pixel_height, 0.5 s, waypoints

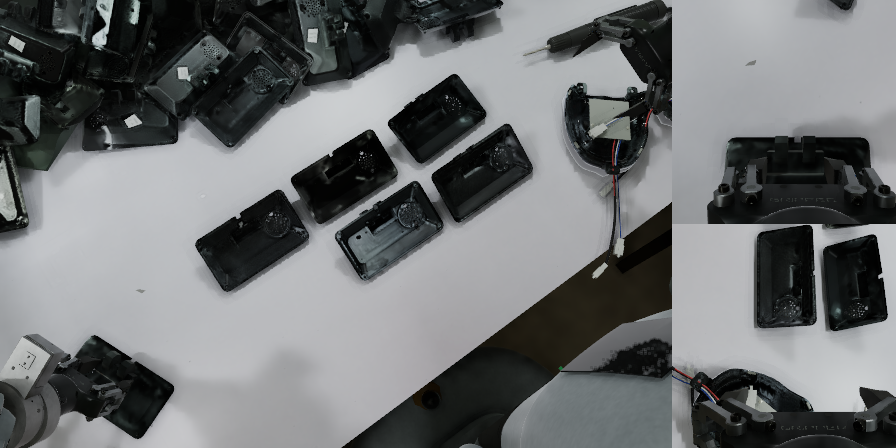R 367 805 479, -34 94 6, -55 -26 79, 102. L -310 917 93, 17 94 29, 86 0 -52, 52. Camera 947, 0 95 32, 100 0 0

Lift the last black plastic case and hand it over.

R593088143500500500501 L109372052500500500465
